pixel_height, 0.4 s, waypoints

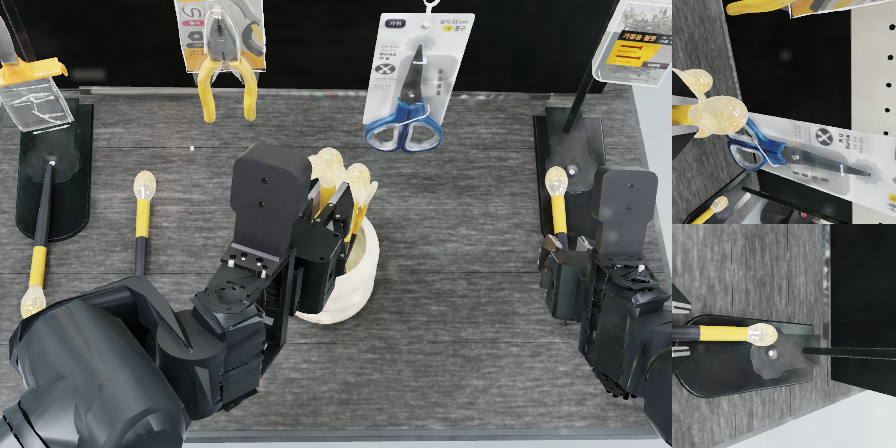R 268 840 414, 2 71 71, 100 0 -3, 25. L 12 690 389, 35 43 83, 93 -7 -36, 13. Camera 875, 2 88 47, 100 -3 0

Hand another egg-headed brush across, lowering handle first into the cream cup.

R565257020500500500497 L329220156497500500487
